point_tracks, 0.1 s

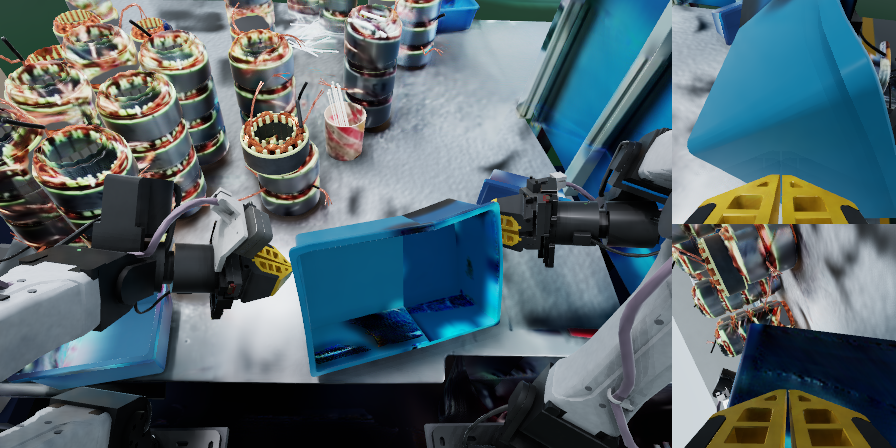R 208 -4 557, -90 -3 43, 19 87 46, 0. L -68 59 510, 89 7 45, 27 72 -65, 0. Camera 569, 1 -63 -77
0: (584.5, 223.5, 0.505)
1: (484.1, 214.8, 0.553)
2: (484.4, 227.2, 0.562)
10: (183.5, 267.9, 0.457)
11: (284.3, 276.4, 0.504)
12: (281.5, 264.1, 0.517)

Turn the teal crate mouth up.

0: (555.7, 214.7, 0.544)
1: (463.4, 218.4, 0.579)
2: (464.8, 227.9, 0.592)
10: (189.0, 247.5, 0.474)
11: (282.2, 255.1, 0.535)
12: (278.6, 242.9, 0.546)
